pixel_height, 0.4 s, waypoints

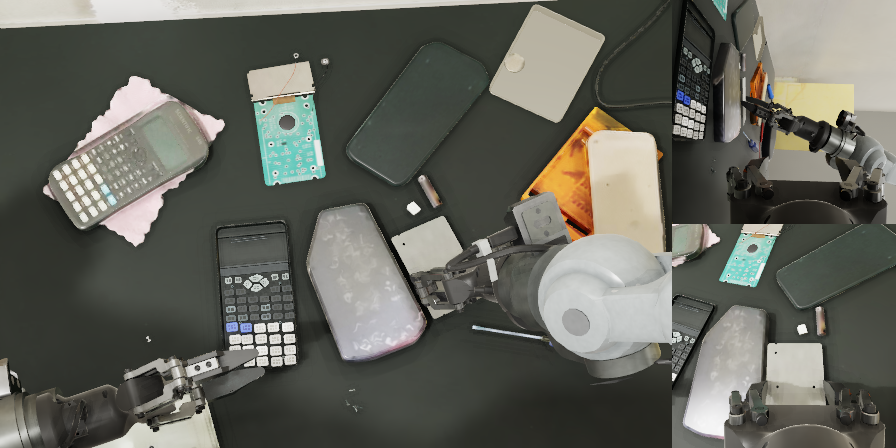R 110 1072 282, -34 89 31, 88 17 45, 65. L -76 955 160, 95 1 32, -1 -100 4, 78. Camera 1092, 0 96 29, 100 0 0

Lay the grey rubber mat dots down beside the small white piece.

R439268018500500500493 L252364137500500500499
